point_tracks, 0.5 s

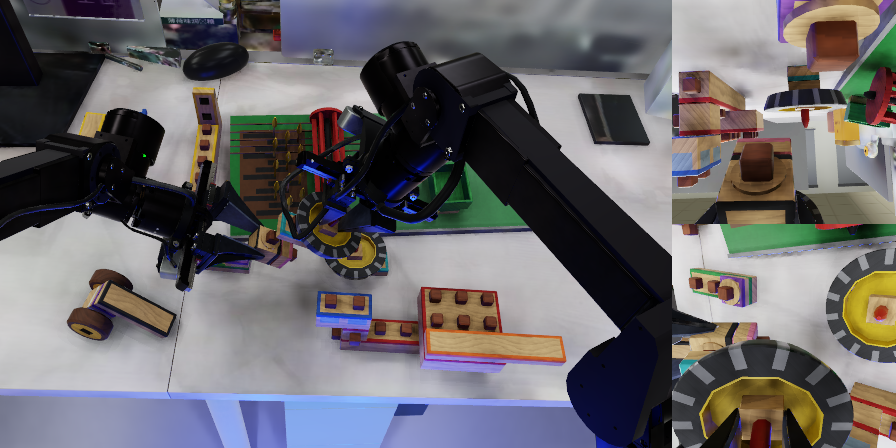R -3 -2 670, -52 45 72, 85 33 41, 20. L -95 21 708, 84 32 43, 5 -84 54, 31. Camera 700, 5 -57 -82
0: (396.3, 167.4, 0.583)
1: (318.4, 216.5, 0.661)
2: (348.1, 228.0, 0.678)
10: (160.4, 208.3, 0.656)
11: (259.4, 223.8, 0.722)
12: (254.4, 259.9, 0.695)

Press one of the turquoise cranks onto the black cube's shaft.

0: (390.1, 168.5, 0.581)
1: (317.7, 218.7, 0.662)
2: (332.5, 224.6, 0.671)
10: (160.4, 208.2, 0.657)
11: (257.9, 234.4, 0.714)
12: (256.0, 248.6, 0.703)
